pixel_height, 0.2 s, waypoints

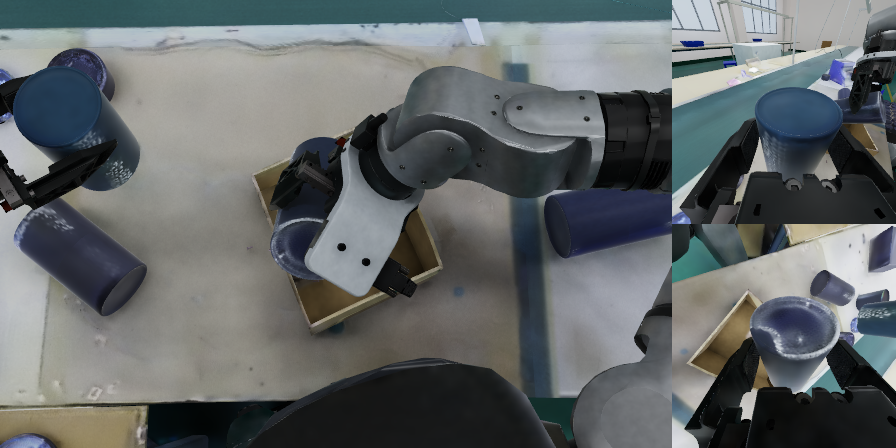R -18 568 131, -52 84 -18, -81 -41 42, 64. L -194 511 204, 80 18 57, 58 -2 -81, 63. Camera 717, 0 97 23, 100 0 0

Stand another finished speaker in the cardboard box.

R295213162476520518485 L080114206500500500485
